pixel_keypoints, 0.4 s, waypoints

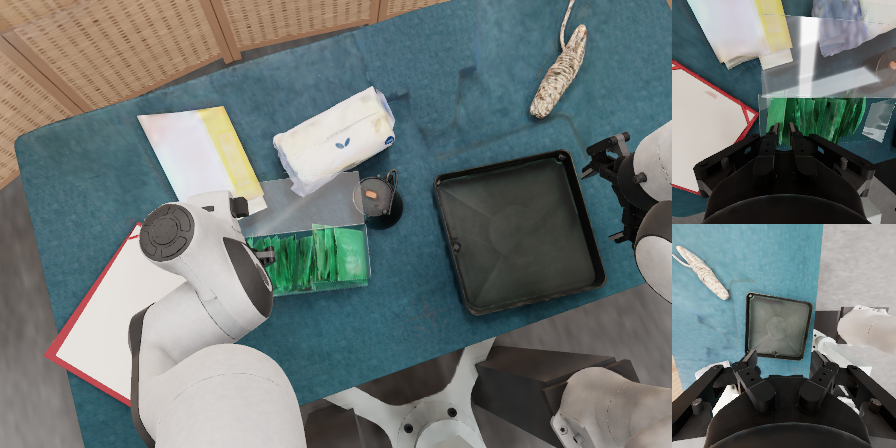R 367 -27 732, 0 22 98, 33 92 -21, 85. L -151 71 920, 12 19 97, 98 -16 -9, 15. Camera 1022, 0 -20 -98

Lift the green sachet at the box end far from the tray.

L370544513417552502401556509
